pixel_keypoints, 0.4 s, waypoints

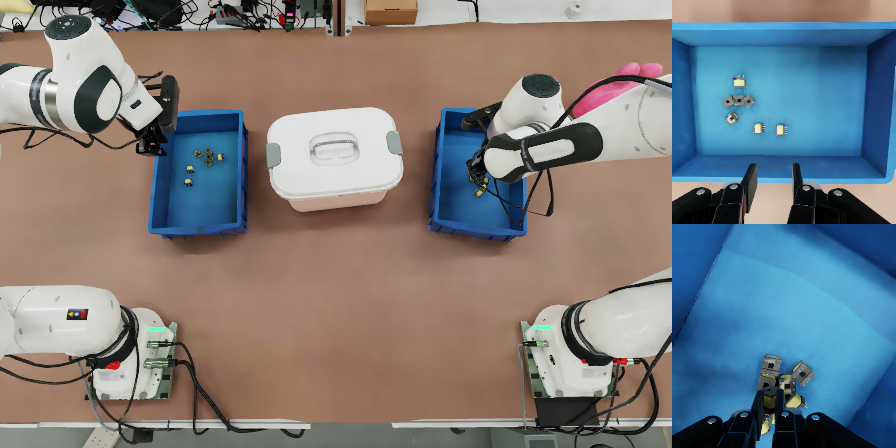R 395 -143 1095, 1 35 94, 92 -37 12, 13. L -415 -184 953, 1 36 93, 6 93 -36, 34. Camera 1040, -1 -35 -94

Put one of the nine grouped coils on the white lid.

R620360369604405383609398384 L303339500326397501328372499
